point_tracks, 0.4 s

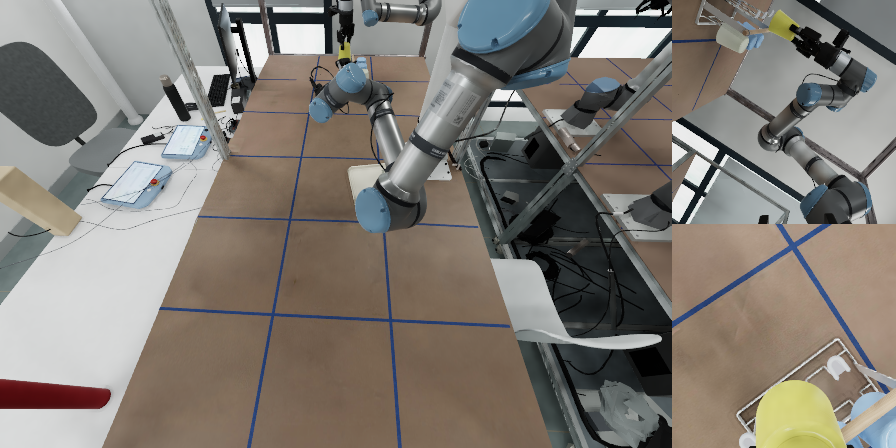R 54 -1024 1519, 1 57 82, 58 -67 46, 62. L 77 -585 994, 41 -74 53, -51 -67 -54, 42. Camera 914, -1 -58 -82
0: (345.9, 21.5, 1.421)
1: (341.4, 49.1, 1.500)
2: (349.4, 44.0, 1.538)
10: (343.8, 83.9, 0.931)
11: (352.5, 60.9, 0.977)
12: (360.1, 77.0, 1.011)

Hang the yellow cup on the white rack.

0: (345.9, 21.5, 1.421)
1: (342.5, 48.4, 1.505)
2: (348.3, 44.7, 1.533)
10: (369.4, 100.6, 0.955)
11: (390.2, 86.1, 1.002)
12: (392.3, 103.5, 1.027)
